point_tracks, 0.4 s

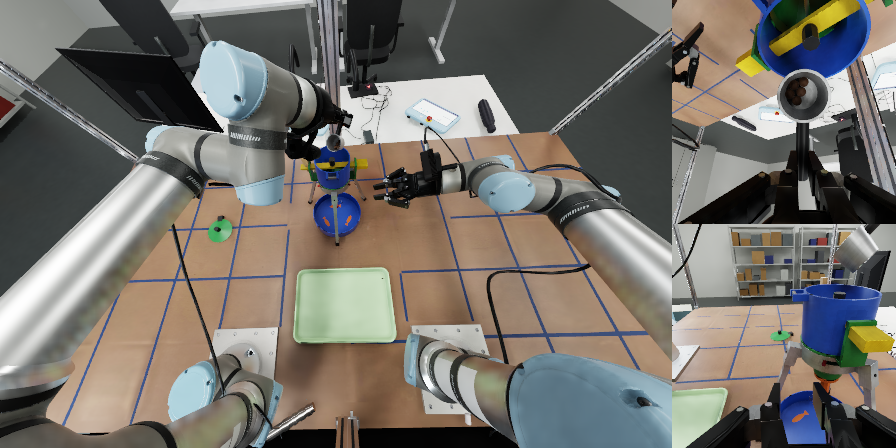R 128 -100 590, -92 11 38, 5 -91 40, 32. L 14 -273 481, 45 -34 83, -84 -48 26, 12. Camera 813, -5 -41 -91
0: (418.2, 184.9, 0.545)
1: (377.1, 199.4, 0.580)
2: (376.5, 185.3, 0.601)
10: (316.4, 109.1, 0.381)
11: (336.3, 115.0, 0.485)
12: (346.8, 119.2, 0.476)

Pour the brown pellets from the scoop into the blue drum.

0: (418.2, 185.0, 0.545)
1: (377.1, 199.4, 0.580)
2: (376.5, 185.5, 0.601)
10: (309.8, 133.3, 0.401)
11: (334.9, 123.8, 0.487)
12: (341.4, 126.5, 0.481)
